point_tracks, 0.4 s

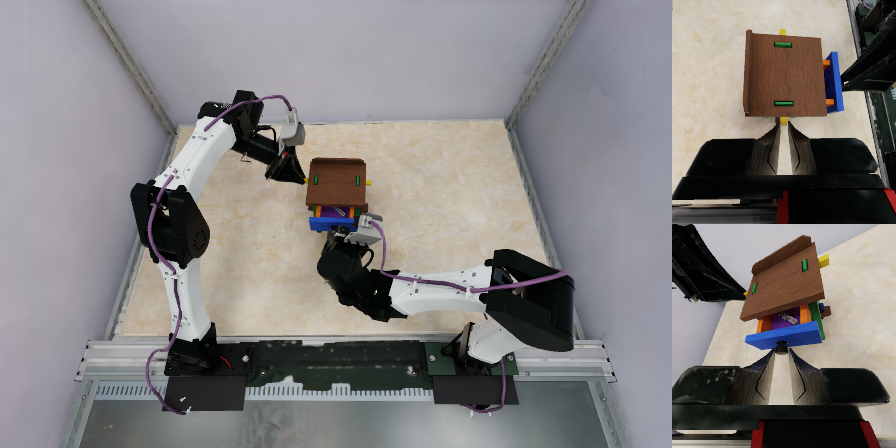R -1 21 799, -10 -75 66, 90 21 37, 21. L -84 -115 836, 86 32 39, -6 82 -56, 10. Camera 862, -3 -48 -88
0: (341.2, 276.1, 0.720)
1: (327.9, 231.1, 0.791)
2: (343.5, 234.6, 0.806)
10: (255.3, 157.9, 0.789)
11: (301.2, 182.1, 0.827)
12: (302.6, 172.9, 0.844)

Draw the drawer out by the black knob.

0: (341.1, 269.2, 0.726)
1: (330.8, 225.8, 0.800)
2: (341.5, 228.3, 0.810)
10: (255.3, 157.9, 0.789)
11: (301.5, 180.5, 0.830)
12: (302.4, 174.4, 0.841)
